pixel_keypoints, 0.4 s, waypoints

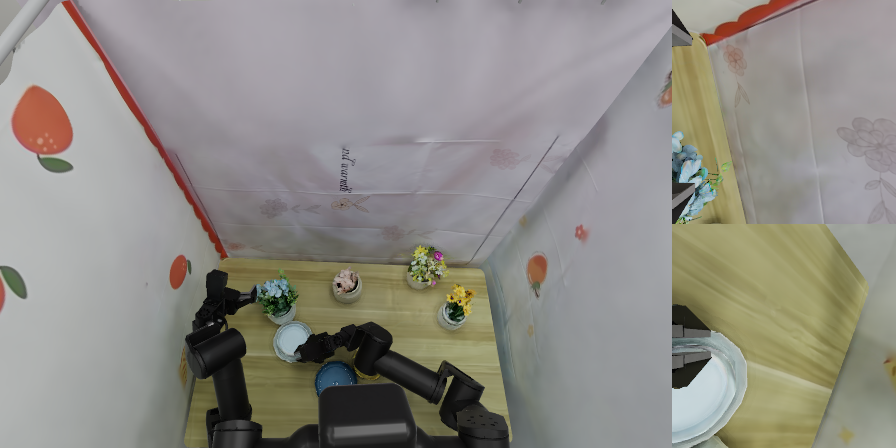R -117 427 1219, -71 44 55, -35 -90 27, 13. L -295 173 1140, 20 -43 88, 97 23 -11, 107. Camera 1329, 1 -49 -87

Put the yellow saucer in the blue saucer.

R507669500485697499480677504
